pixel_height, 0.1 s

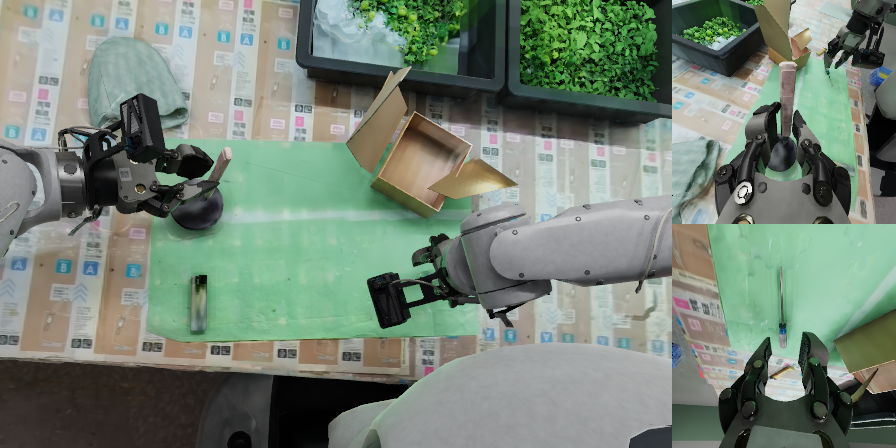R 270 824 80, 0 100 1, -30 -1 96, 39. L -59 729 192, 92 33 19, 25 -16 -95, 15. Camera 861, 15 97 18, 99 -15 0

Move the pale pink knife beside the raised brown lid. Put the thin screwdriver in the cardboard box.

R430276018500500500501 L199169130502500492485
